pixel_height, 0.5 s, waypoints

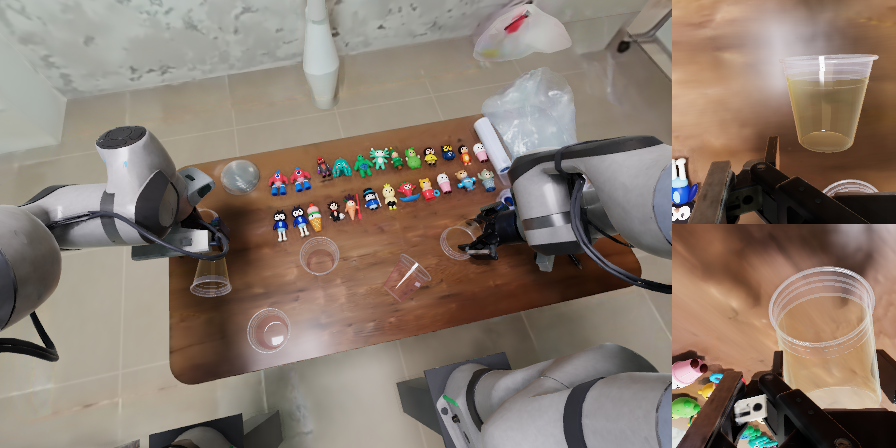R 325 795 310, -45 87 20, -39 1 -92, 70. L -305 743 248, 3 98 -20, -99 0 -15, 88. Camera 852, 0 92 39, 100 0 0

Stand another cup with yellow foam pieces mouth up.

R466238049499500499499 L211259056500499500500
